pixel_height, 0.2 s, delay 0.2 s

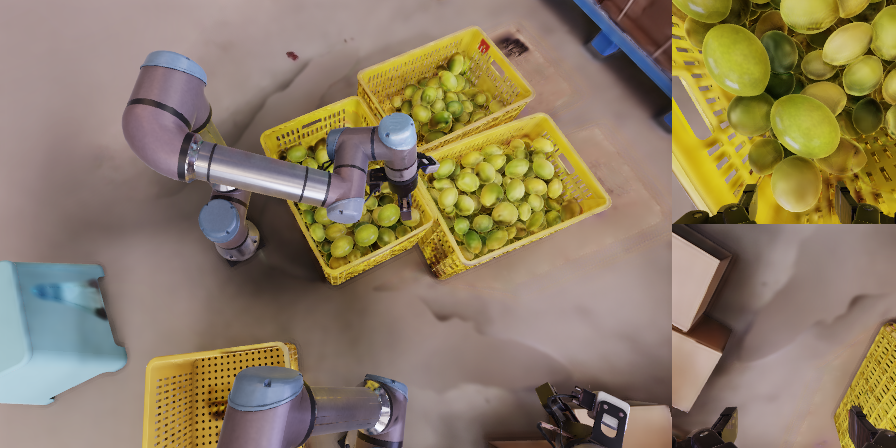R 438 729 -125, 39 87 29, -57 -2 82, 88. L 199 895 356, 24 95 -19, 4 19 98, 65. Camera 1158, 0 95 32, 100 0 0

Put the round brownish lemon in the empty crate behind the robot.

R566410429500500500501 L406213229500500500499
